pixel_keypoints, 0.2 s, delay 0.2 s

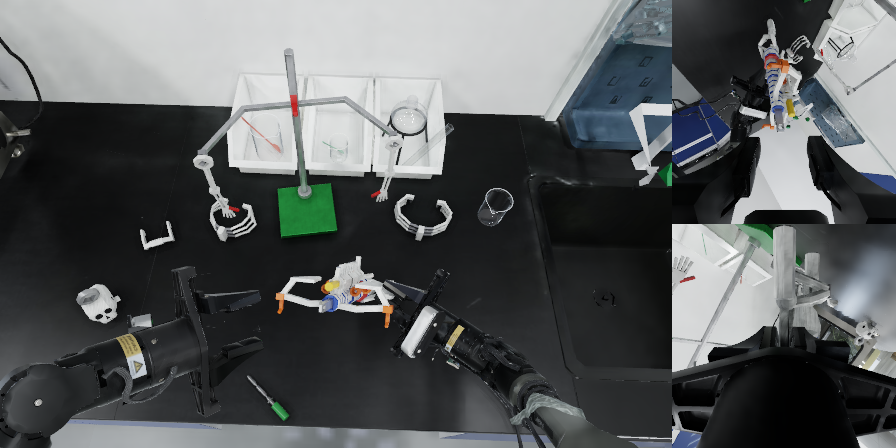R 87 118 754, -76 -47 45, -47 87 12, 8. L -103 118 522, 73 -16 66, -15 -99 -8, 39. Camera 839, 0 -47 -88

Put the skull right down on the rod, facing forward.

R606673501553600507546613503 L307725598385617592396682610
